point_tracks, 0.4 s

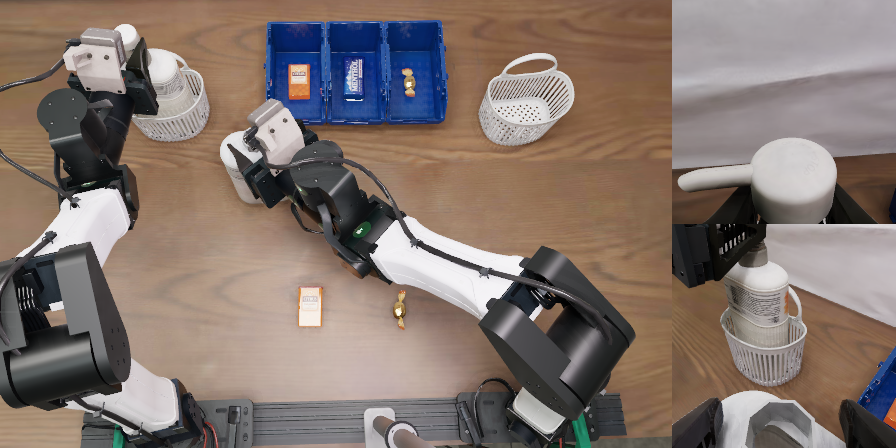R -115 -119 785, -66 -59 46, 73 -65 21, 59. L -285 -246 792, 10 -92 37, 99 10 -3, 31. Camera 908, 1 -29 -96
0: (307.5, 186.7, 0.730)
1: (229.8, 155.3, 0.777)
2: (273.5, 119.7, 0.793)
10: (107.7, 120.3, 0.747)
11: (147.8, 47.8, 0.791)
12: (111.4, 44.4, 0.792)

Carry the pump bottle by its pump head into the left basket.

0: (307.7, 186.8, 0.730)
1: (241.2, 146.3, 0.781)
2: (262.9, 128.6, 0.790)
10: (107.8, 120.3, 0.747)
11: (158.3, 48.8, 0.791)
12: (101.1, 43.4, 0.793)
